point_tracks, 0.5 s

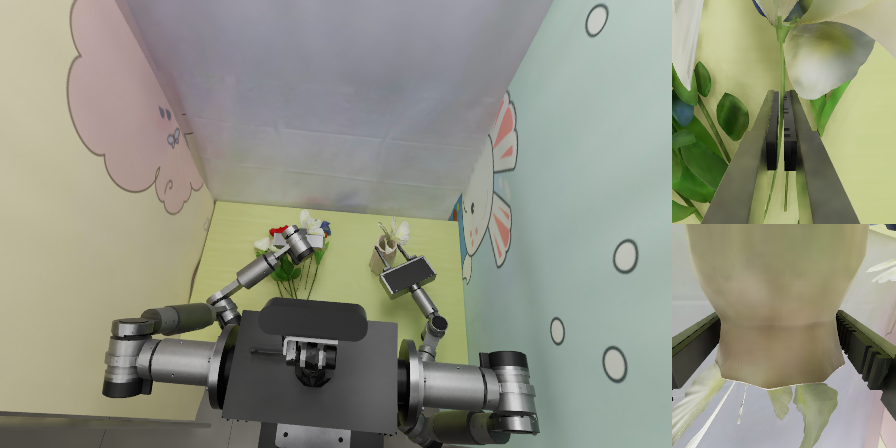R 171 74 1267, -42 -71 57, -91 36 -21, 62. L -111 89 1372, 6 21 98, 100 5 -7, 3. Camera 1335, 1 -48 -88
0: (405.2, 273.9, 1.199)
1: (397.2, 241.4, 1.276)
2: (375.9, 250.5, 1.258)
10: (300.6, 243.0, 1.255)
11: (308.8, 248.5, 1.371)
12: (302.5, 248.2, 1.373)

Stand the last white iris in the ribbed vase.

0: (405.1, 273.8, 1.199)
1: (391.8, 243.7, 1.271)
2: (381.3, 248.2, 1.262)
10: (299.6, 240.2, 1.220)
11: (308.4, 241.7, 1.338)
12: (302.9, 241.4, 1.340)
